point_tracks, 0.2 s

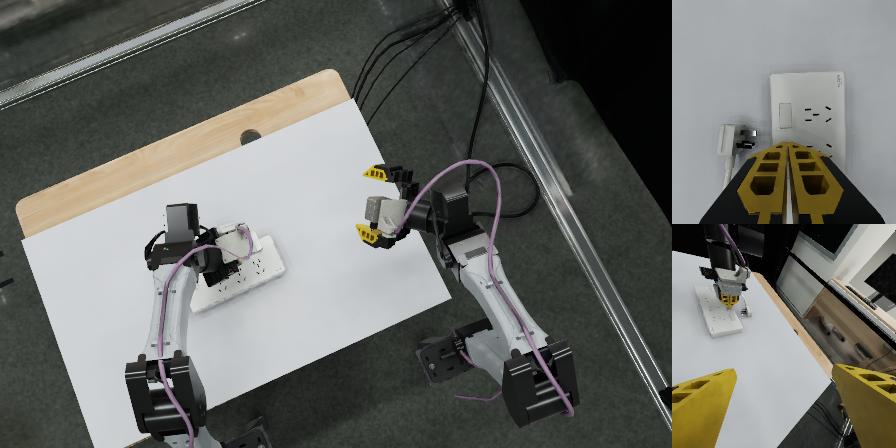R 56 -42 1127, -87 -23 44, 13 -96 -25, 94. L -211 66 1254, 38 1 92, 41 89 -18, 0. Camera 1295, 0 -19 -98
0: (425.6, 215.8, 1.074)
1: (361.8, 230.5, 1.141)
2: (370.3, 171.6, 1.113)
10: (201.0, 258.0, 1.143)
11: (236.6, 260.2, 1.252)
12: (233.0, 251.5, 1.256)

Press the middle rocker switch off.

0: (425.6, 215.9, 1.074)
1: (361.7, 230.6, 1.142)
2: (370.3, 171.5, 1.113)
10: (202.1, 258.9, 1.151)
11: (237.6, 260.9, 1.260)
12: (233.9, 252.3, 1.263)
